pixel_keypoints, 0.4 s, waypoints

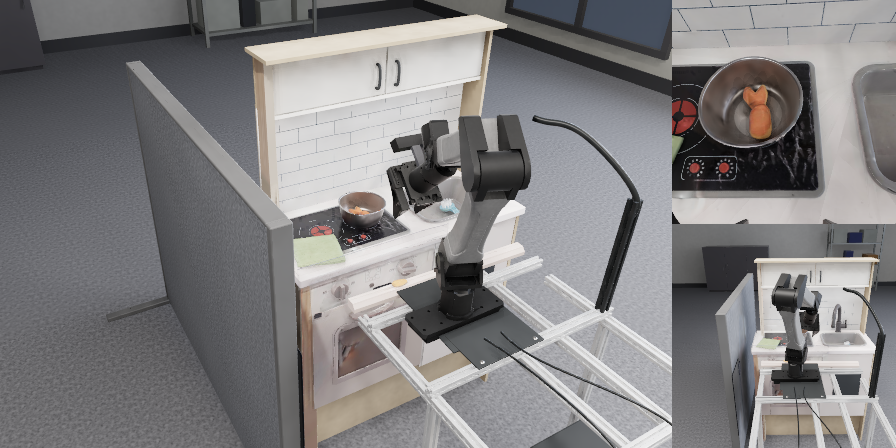R 164 -27 1401, -38 29 88, 87 -21 45, 56. Camera 801, 1 -85 -53

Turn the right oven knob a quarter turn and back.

R604503489563521496593503493
